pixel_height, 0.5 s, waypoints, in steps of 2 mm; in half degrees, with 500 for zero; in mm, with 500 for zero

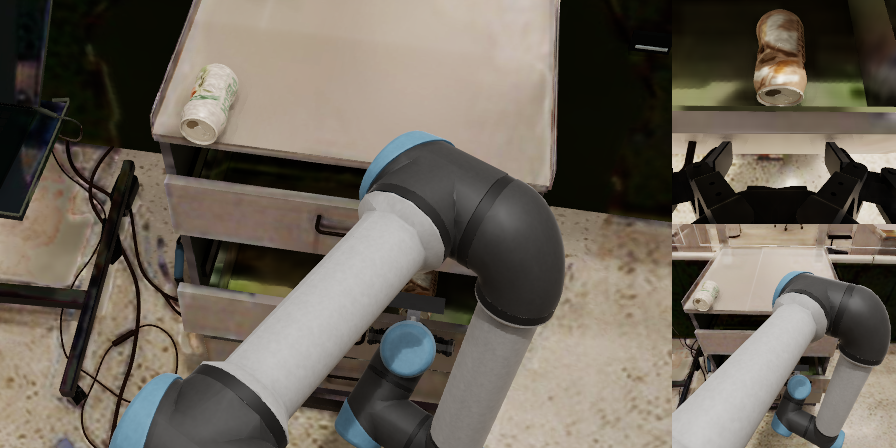R 127 1375 783, 9 84 53, 98 0 -17, 82. Camera 1764, 0 80 60, 100 0 0

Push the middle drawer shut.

R414316196509500499501
